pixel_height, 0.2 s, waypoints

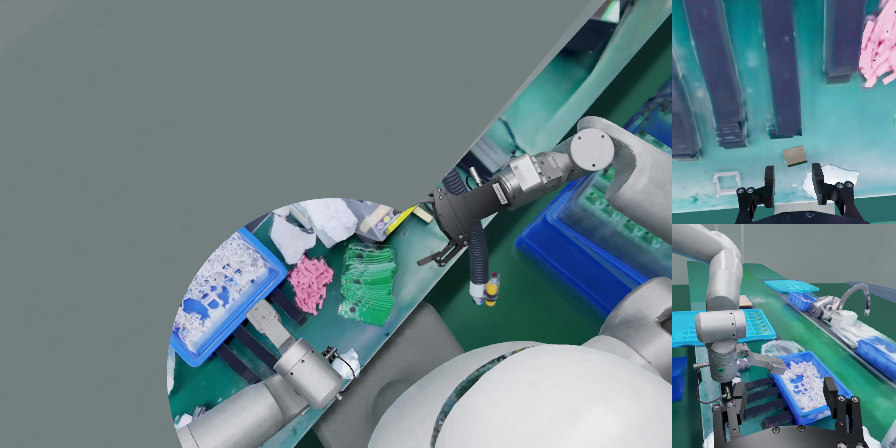R 111 692 168, -90 7 -42, -43 -14 89, 71. L -35 996 -17, 0 100 1, 69 -1 73, 35. Camera 1032, 0 97 26, 100 0 0

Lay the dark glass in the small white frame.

L318367031499489500497
